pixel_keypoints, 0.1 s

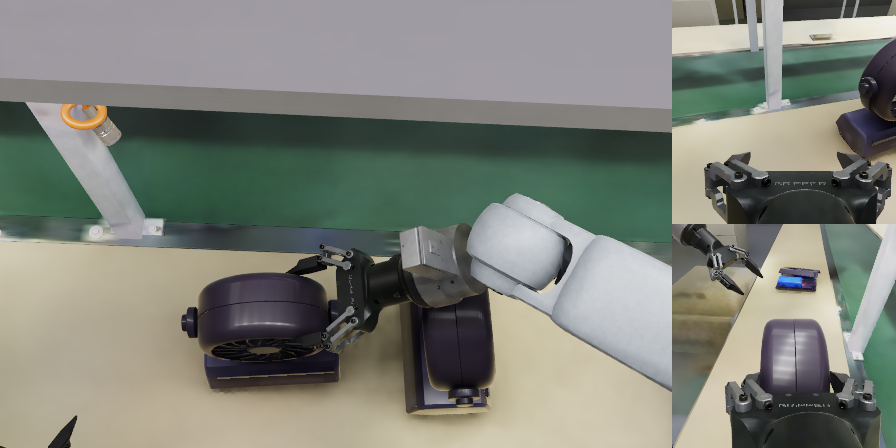R -56 100 984, -81 25 53, -6 -93 35, 79. L -351 209 981, 26 -50 82, 95 28 -14, 102. Camera 1151, 0 -36 -93

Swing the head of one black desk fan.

R538593502455660509453590495
